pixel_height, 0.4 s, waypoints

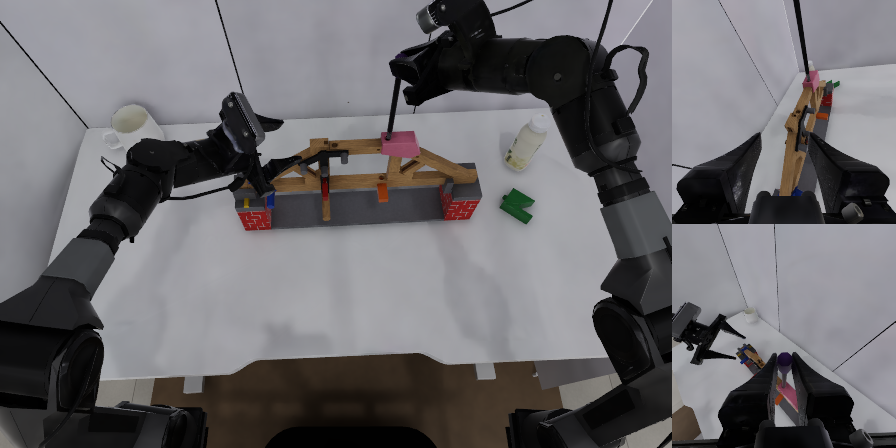R 84 420 447, -64 50 58, 68 1 74, 17. L -93 555 419, 70 46 54, 44 31 -84, 59. Camera 834, -2 90 44, 100 2 0

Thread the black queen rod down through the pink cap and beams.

R403067407501499501483 L284143279500500500501
